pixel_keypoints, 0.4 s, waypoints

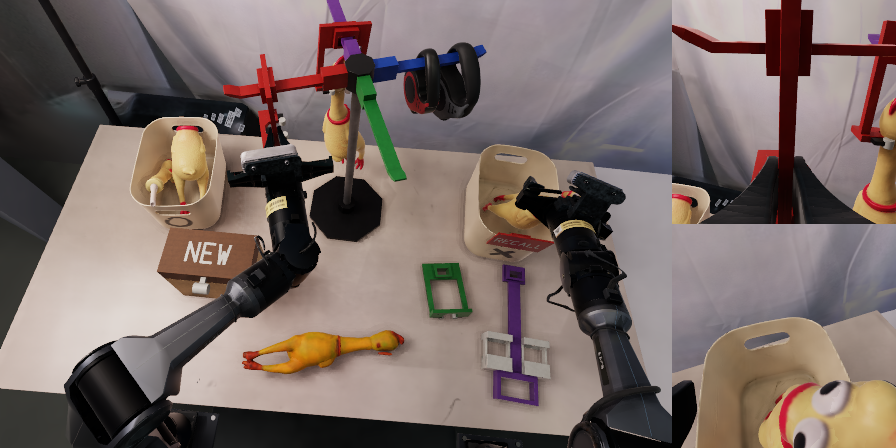R 412 -56 742, 24 -55 80, 92 39 -1, 99. L -99 -143 649, -19 -88 43, 98 -16 10, 8. Camera 902, 2 -44 -90

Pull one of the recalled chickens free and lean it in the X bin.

R727518497680449503742486501 L454462501450368501438371503
